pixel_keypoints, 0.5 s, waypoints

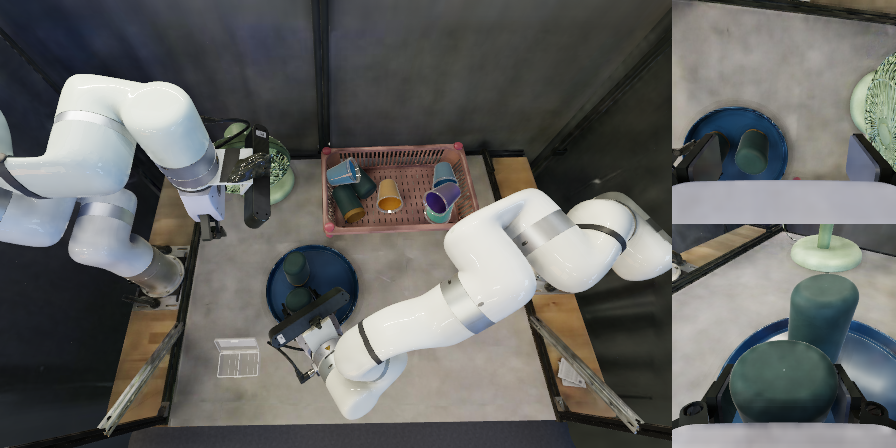R -93 188 789, -47 -44 77, 84 -50 23, 67. L -231 -22 628, -10 37 92, -12 -93 36, 89. Camera 883, -1 -43 -90

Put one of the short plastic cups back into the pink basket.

R484663500446630498480597502
